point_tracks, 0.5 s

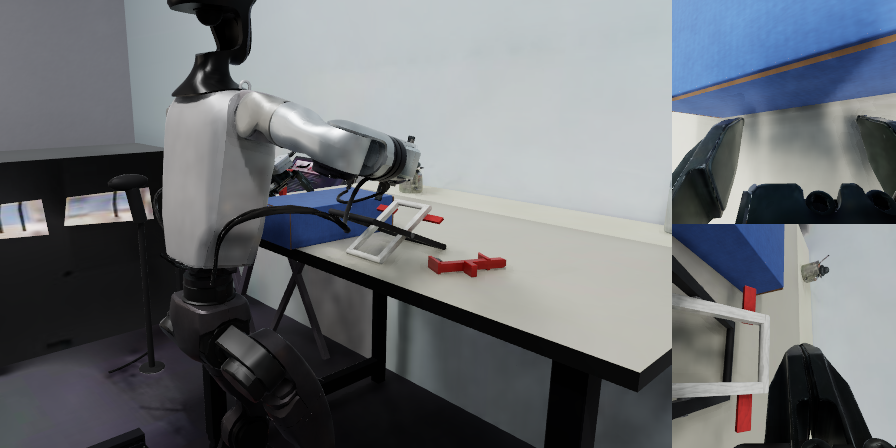R 106 -94 1080, 5 5 100, 28 -96 4, 0. L -83 -51 1383, 68 72 -12, -70 60 -39, 70. Camera 317, 0 -97 -23
0: (396.3, 164.0, 0.960)
1: (391.0, 179.0, 1.079)
2: (394.0, 168.8, 1.080)
10: (268.4, 167.0, 1.397)
11: (288.0, 213.6, 1.365)
12: (315.0, 191.9, 1.400)

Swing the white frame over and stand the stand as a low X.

0: (393.8, 149.6, 1.010)
1: (386.8, 177.4, 1.124)
2: (392.0, 169.1, 1.128)
10: (268.5, 167.1, 1.397)
11: (287.9, 213.7, 1.365)
12: (315.2, 191.8, 1.401)
